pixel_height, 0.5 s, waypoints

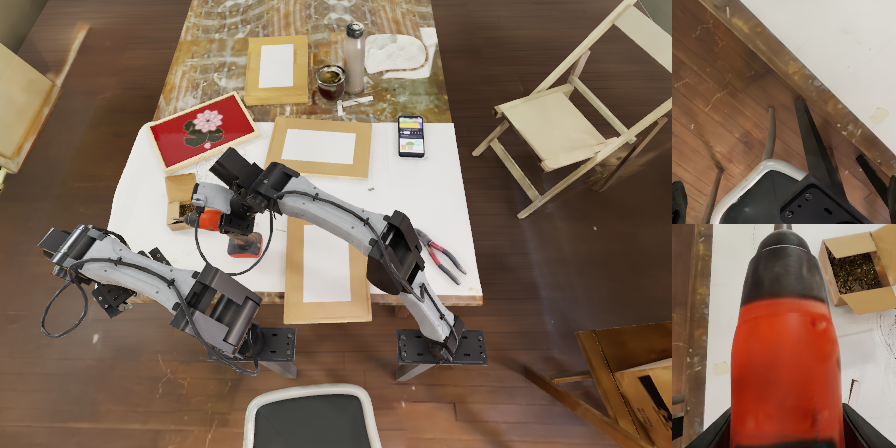R -267 728 391, -63 78 7, 4 -5 100, 47. L -425 754 243, -8 99 9, 73 0 69, 98. Camera 933, -2 89 46, 100 2 0

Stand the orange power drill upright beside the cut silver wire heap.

R226231191492492500455 L147287179500500500501
